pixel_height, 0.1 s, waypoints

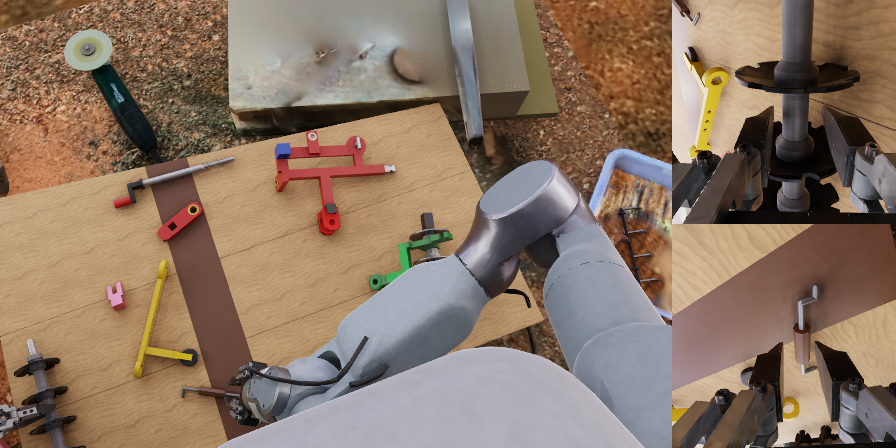R -173 1053 66, -49 87 8, -16 0 -99, 22. L -470 1054 35, 65 71 28, -65 71 -29, 32. Camera 1213, 0 95 32, 100 0 0

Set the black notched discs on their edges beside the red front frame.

R229392161500500500501 L048409157501501500468
